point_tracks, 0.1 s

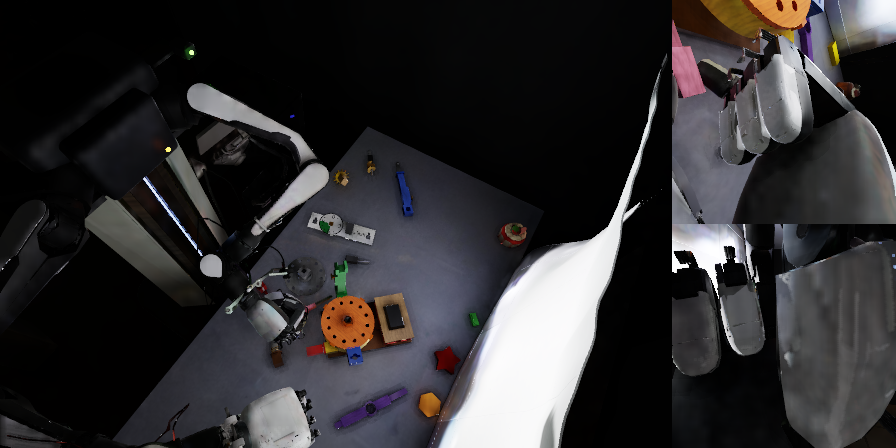R -97 340 646, -3 37 93, -96 24 -13, 21, tips 10 93 77, 9 47 82, 20 74 15, 38 74 5, 55 71 -2. L -86 217 913, 45 22 86, 47 77 -44, 13, tips 24 -90 73, 22 -49 74, 18 -72 14, 37 -71 3, 52 -70 -7. Camera 951, 0 -49 -87
0: (270.7, 428.9, 0.535)
1: (291.6, 415.7, 0.649)
2: (268.5, 422.9, 0.643)
3: (0.010, 0.093, 0.077)
4: (0.009, 0.047, 0.082)
5: (0.020, 0.074, 0.015)
6: (0.038, 0.074, 0.005)
7: (0.055, 0.071, -0.002)
10: (271.6, 311.0, 0.809)
11: (303.9, 318.0, 0.905)
12: (298.1, 306.2, 0.920)
13: (0.024, -0.090, 0.073)
14: (0.022, -0.049, 0.074)
15: (0.018, -0.072, 0.014)
16: (0.037, -0.071, 0.003)
17: (0.052, -0.070, -0.007)

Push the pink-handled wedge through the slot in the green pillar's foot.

0: (270.7, 428.9, 0.535)
1: (293.0, 415.3, 0.649)
2: (267.1, 423.4, 0.643)
3: (0.010, 0.092, 0.077)
4: (0.010, 0.048, 0.081)
10: (274.7, 310.6, 0.810)
11: (305.4, 315.1, 0.910)
12: (301.9, 308.0, 0.919)
